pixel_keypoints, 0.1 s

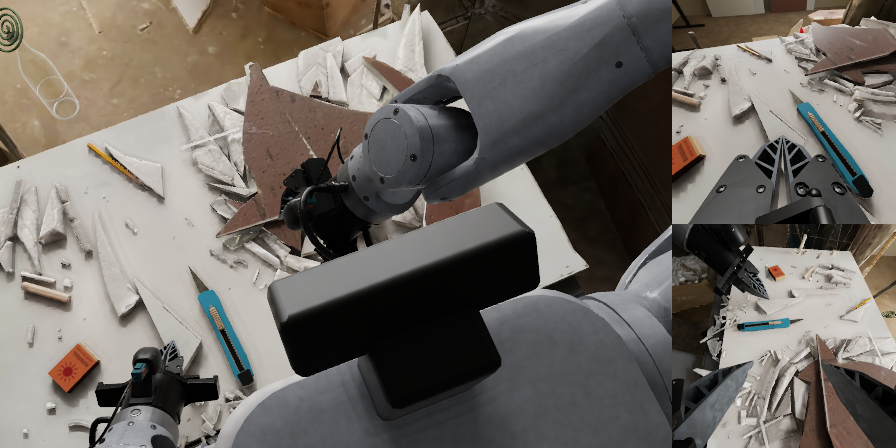R -51 27 802, -54 39 74, -31 -92 25, 78. L -213 165 866, -5 -42 91, 100 -6 2, 0. Camera 905, 0 -36 -93

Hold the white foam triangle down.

R452502519431624517395522516 L322783504350690504331692504
